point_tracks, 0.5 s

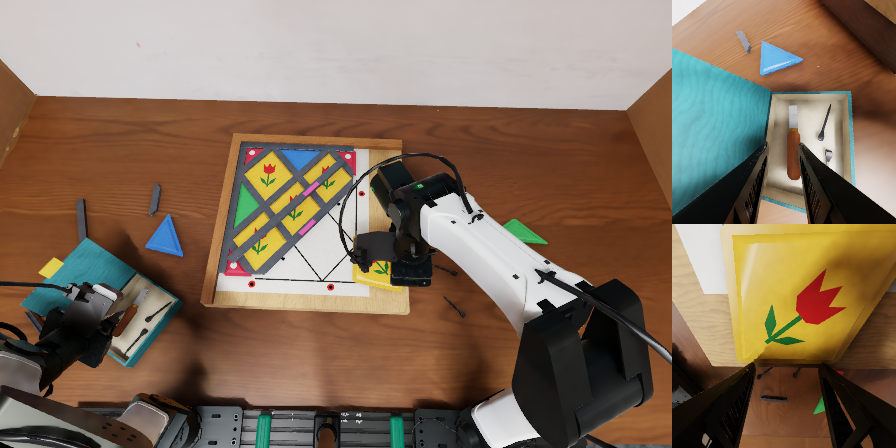R 133 81 694, 8 44 89, 5 -90 44, 64. L -411 162 670, 8 -26 96, 87 50 7, 29. Camera 751, 2 -43 -90
0: (413.4, 241.0, 0.587)
1: (407.3, 287.9, 0.676)
2: (405.6, 246.1, 0.713)
10: (58.6, 351.6, 0.555)
11: (123.6, 318.8, 0.672)
12: (99.1, 305.9, 0.668)

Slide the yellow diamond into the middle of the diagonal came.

0: (413.6, 242.2, 0.588)
1: (406.9, 289.6, 0.675)
2: (405.0, 247.4, 0.713)
10: (58.7, 351.7, 0.555)
11: (123.4, 318.7, 0.672)
12: (99.3, 306.0, 0.668)
